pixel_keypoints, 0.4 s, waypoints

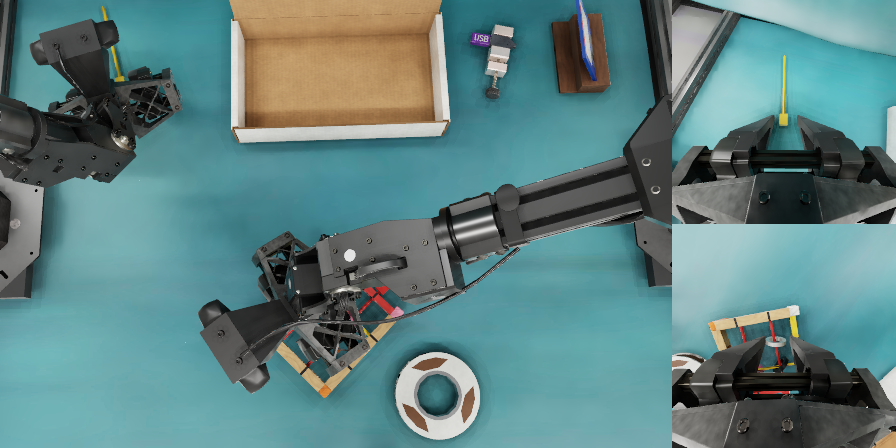R -45 109 712, -23 36 90, -57 -80 17, 35. L -282 -184 805, -22 -55 81, 95 -30 5, 33. Camera 766, 0 -21 -98

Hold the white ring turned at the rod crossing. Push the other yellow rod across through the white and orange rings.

R486602512479667512455614511 L278350501306284501264303501
